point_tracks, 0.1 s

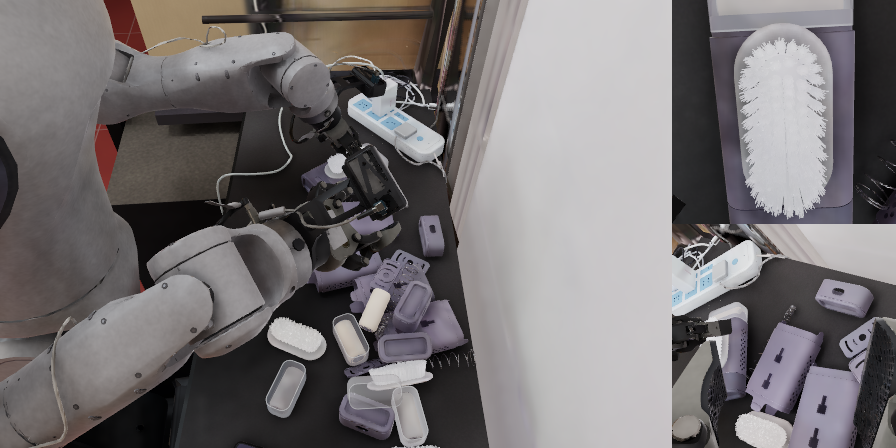R 47 -19 641, 65 -33 68, 50 86 -6, 59. L 26 -140 1007, 37 37 85, 57 63 -52, 98. Camera 753, 0 -65 -76
0: (306.0, 243.8, 0.560)
1: (358.0, 180.5, 0.644)
2: (390.9, 236.5, 0.639)
10: (325.2, 116.1, 0.905)
11: (368.5, 168.0, 0.976)
12: (332.3, 133.6, 1.038)

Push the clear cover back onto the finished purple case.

0: (305.9, 243.9, 0.560)
1: (357.6, 180.0, 0.644)
2: (391.1, 237.1, 0.639)
10: (322.7, 111.7, 0.895)
11: (368.6, 162.8, 0.966)
12: (331.1, 128.7, 1.028)
